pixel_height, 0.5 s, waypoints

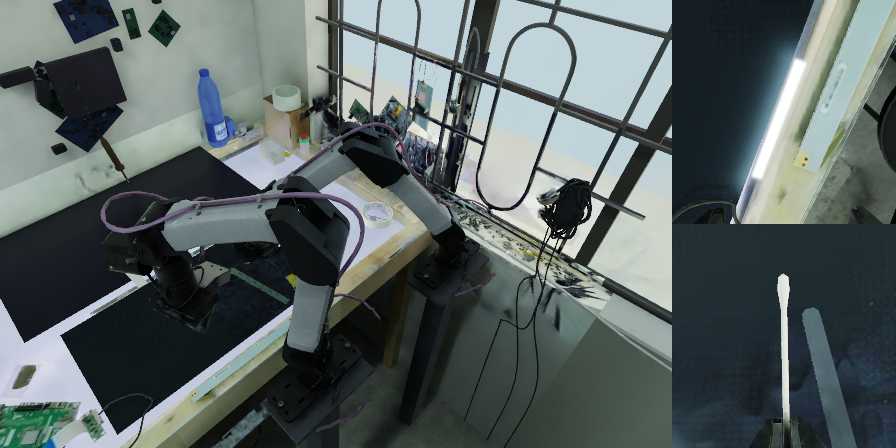R -213 815 769, -33 82 48, 79 -4 61, 3. L -261 699 471, 1 100 -1, 90 -1 -43, 39. Camera 856, 0 69 73, 100 0 0

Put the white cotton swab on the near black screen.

R245258025496497502497 L194323156500500500499
